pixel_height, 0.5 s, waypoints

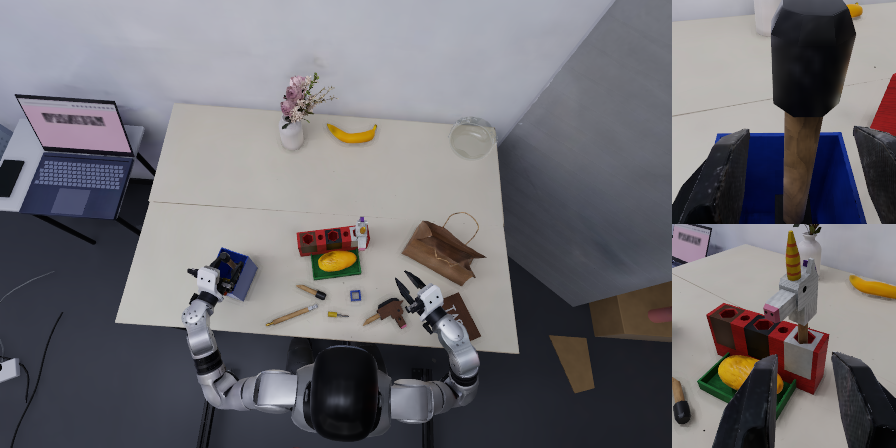R 174 886 193, -57 18 80, 82 0 58, 26. L -276 952 254, 32 26 91, 95 -2 -32, 50. Camera 1124, 1 93 35, 100 -1 0

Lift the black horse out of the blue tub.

R403278238500500500501 L231260172500500500460
